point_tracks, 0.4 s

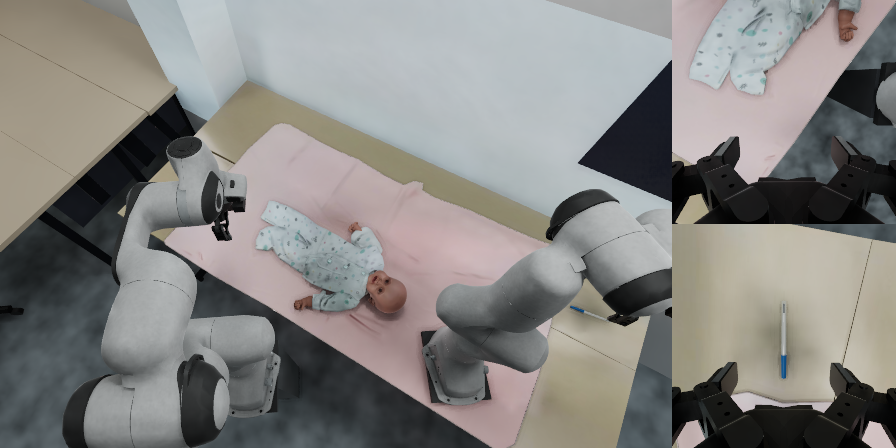R 818 239 1128, 2 46 89, -40 82 -41, 85. L -295 -2 1054, 2 47 88, 6 88 -47, 85. Camera 1244, -2 -45 -89
0: (641.4, 292.9, 1.021)
1: (615.0, 289.3, 1.150)
2: (611.4, 321.4, 1.106)
10: (215.8, 200.5, 0.948)
11: (227.7, 240.3, 1.030)
12: (230.2, 206.7, 1.079)

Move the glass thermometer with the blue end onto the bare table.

0: (641.6, 292.7, 1.020)
1: (615.2, 289.0, 1.148)
2: (611.5, 321.2, 1.105)
